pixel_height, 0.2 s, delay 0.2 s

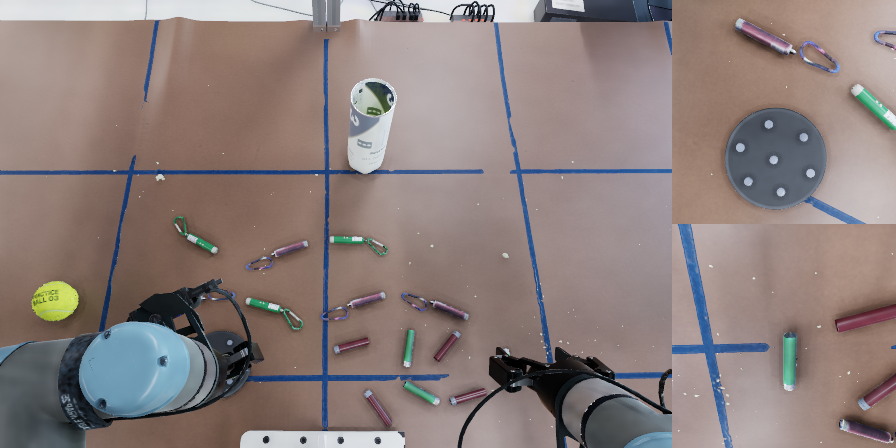R 297 691 50, 1 91 43, -100 1 1, 87. L -170 693 14, 0 100 0, 89 0 46, 87. Camera 795, 1 94 35, 100 -1 0

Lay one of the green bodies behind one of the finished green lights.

R527353104 L221380103500478499461
